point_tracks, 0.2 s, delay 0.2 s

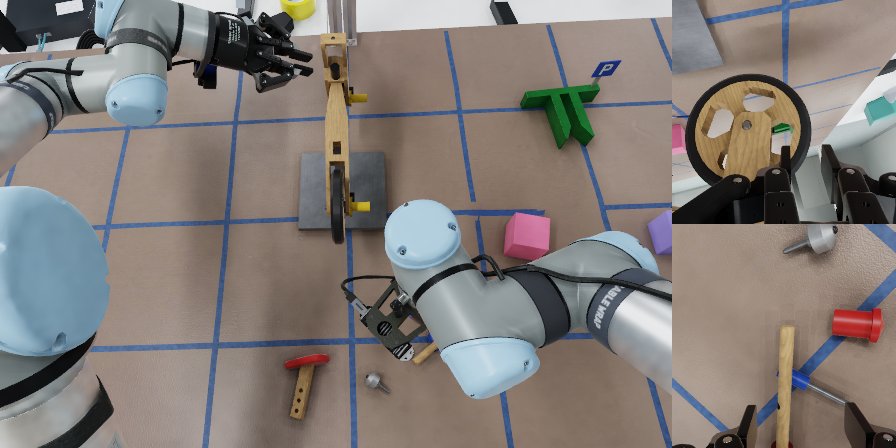R 156 163 715, 22 49 84, -64 -58 51, 61. L -55 -279 785, 86 6 52, -4 -98 17, 25. Camera 801, -6 -41 -91
0: (430.3, 300.0, 0.614)
1: (453.6, 344.5, 0.695)
2: (415.2, 309.2, 0.736)
10: (238.1, 46.4, 0.723)
11: (304.2, 52.5, 0.789)
12: (304.9, 76.0, 0.781)

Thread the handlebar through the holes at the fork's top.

0: (467.0, 286.3, 0.634)
1: (475.1, 341.9, 0.707)
2: (434.8, 308.8, 0.747)
10: (238.1, 46.4, 0.723)
11: (304.2, 52.6, 0.789)
12: (304.9, 75.9, 0.781)
